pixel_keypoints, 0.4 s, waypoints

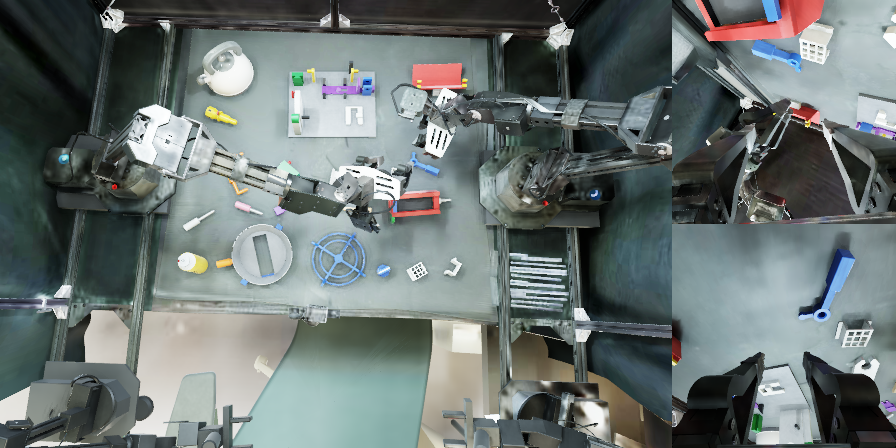R 195 -211 1000, -37 4 93, -31 94 -17, 35. L 134 -138 944, 60 -40 69, -80 -27 54, 64. Camera 1016, 0 -18 -98

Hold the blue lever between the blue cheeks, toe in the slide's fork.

R632390509603386509595421508 L529434500544403499575414499
